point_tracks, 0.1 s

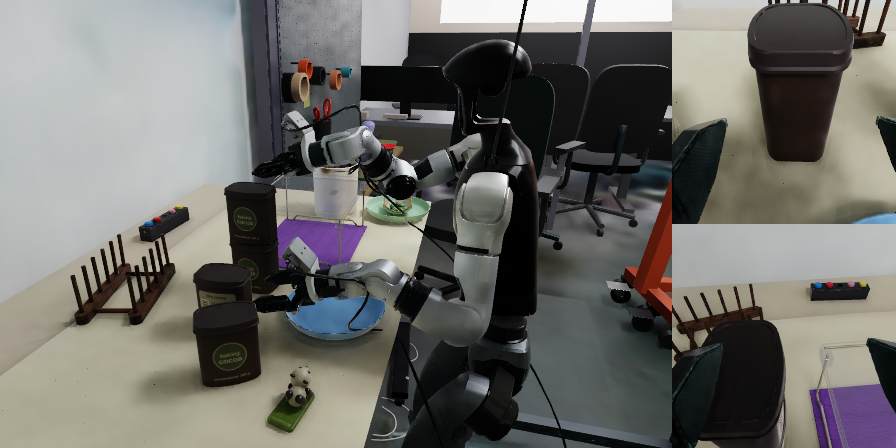R -141 -116 939, -90 14 40, 33 -35 88, 85. L -132 121 828, -94 17 29, 22 -37 90, 85. Camera 506, 0 -92 -38
0: (319.4, 154.6, 0.891)
1: (254.2, 173.2, 0.893)
2: (278.2, 160.9, 0.985)
10: (325.0, 283.2, 0.792)
11: (272.3, 277.8, 0.875)
12: (251.2, 307.6, 0.780)

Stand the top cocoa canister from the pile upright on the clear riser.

0: (318.6, 160.6, 0.877)
1: (252.2, 178.5, 0.880)
2: (277.1, 164.7, 0.971)
10: (325.5, 282.5, 0.793)
11: (273.0, 276.9, 0.876)
12: (251.8, 306.5, 0.782)
